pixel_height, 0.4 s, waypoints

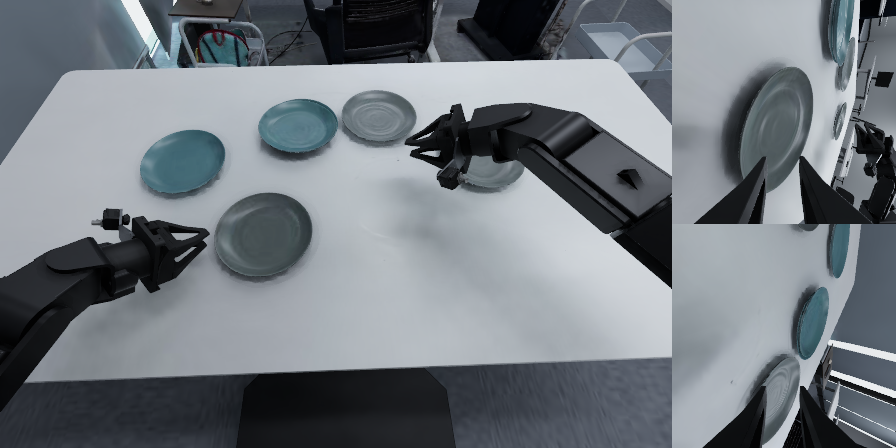R 146 411 406, -76 54 35, -49 -84 23, 25. L -228 444 229, 57 55 60, 39 -83 40, 24. Base. Camera 518, 0 86 50, 100 0 0

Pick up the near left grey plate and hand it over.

R414147107500500500501 L188261073500502501503 B500500500
